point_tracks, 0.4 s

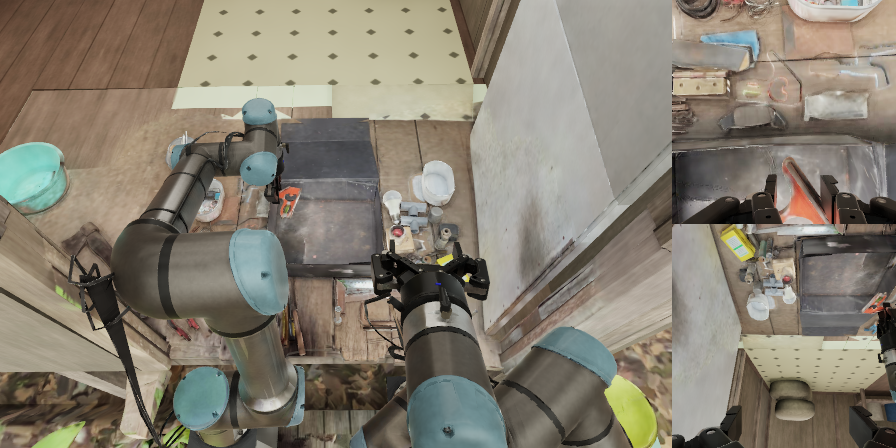R 128 33 594, 10 -46 88, -100 -4 9, 87. L -170 -85 1163, 1 54 84, 5 -84 54, 39. Camera 1086, -1 -54 -84
0: (432.4, 297.1, 0.488)
1: (460.7, 248.1, 0.589)
2: (386.6, 244.9, 0.599)
10: (270.6, 167.1, 1.061)
11: (278.0, 186.4, 1.178)
12: (275.4, 202.9, 1.147)

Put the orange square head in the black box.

10: (333.1, 166.4, 1.066)
11: (333.5, 190.9, 1.172)
12: (334.0, 196.4, 1.162)
